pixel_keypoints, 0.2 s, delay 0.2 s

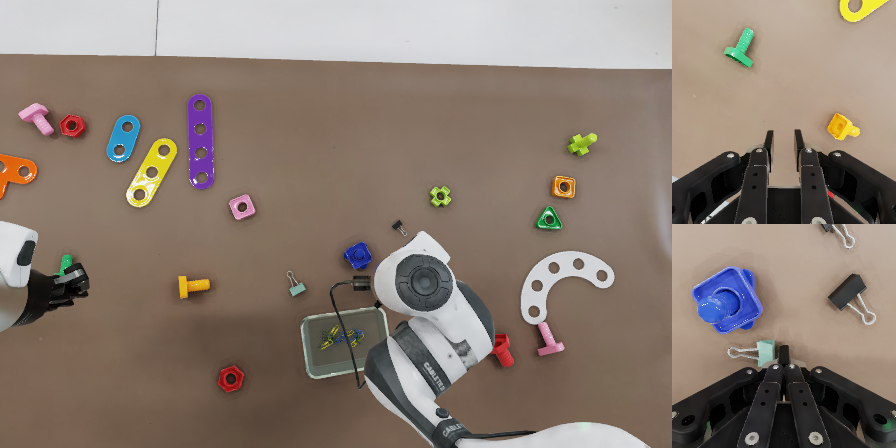R 90 117 861, -5 14 99, 100 0 5, 0. L -409 111 676, -3 15 99, 85 -51 10, 22. Camera 883, 3 -15 -99

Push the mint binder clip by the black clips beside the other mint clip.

R528588500517591500527590500 L186608500250597500228616500
